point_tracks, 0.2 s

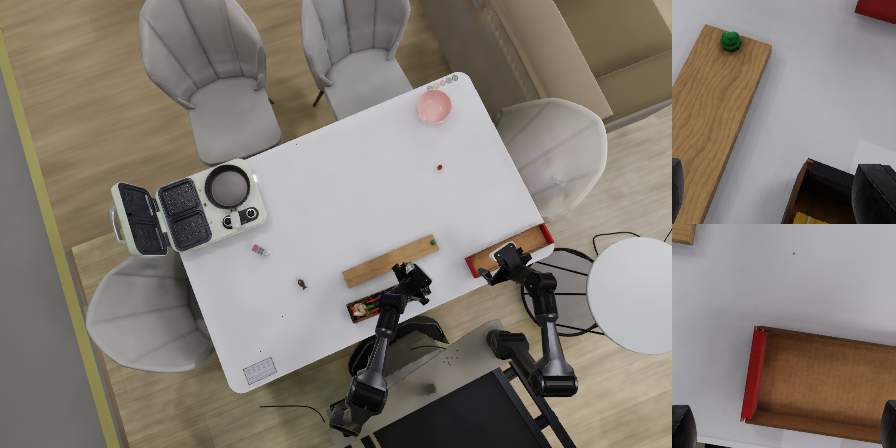R 510 127 1328, -21 -17 96, 82 -56 8, 75. L 266 168 1355, 51 -29 81, 63 77 -12, 64. Camera 1497, -1 -15 -99
0: (517.4, 274.0, 1.212)
1: (482.2, 271.6, 1.324)
2: (505.5, 255.0, 1.332)
10: (402.8, 290.3, 1.258)
11: (425.1, 285.0, 1.350)
12: (408.5, 265.1, 1.360)

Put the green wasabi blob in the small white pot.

0: (517.4, 274.1, 1.212)
1: (482.0, 271.8, 1.324)
2: (505.6, 254.9, 1.332)
10: (403.2, 289.9, 1.257)
11: (425.6, 284.2, 1.349)
12: (408.9, 264.4, 1.359)
